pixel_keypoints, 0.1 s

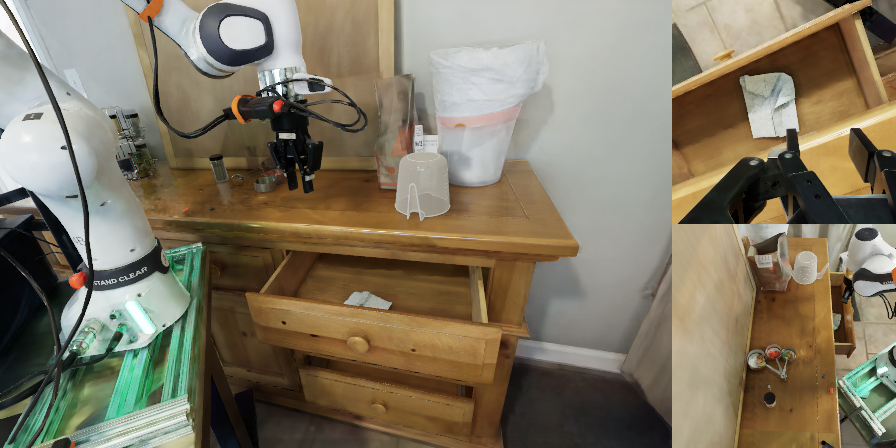R -73 -78 671, 11 91 39, -74 -18 64, 41. Camera 355, -10 -88 -47

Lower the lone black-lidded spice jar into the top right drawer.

R442337542463427545441423542
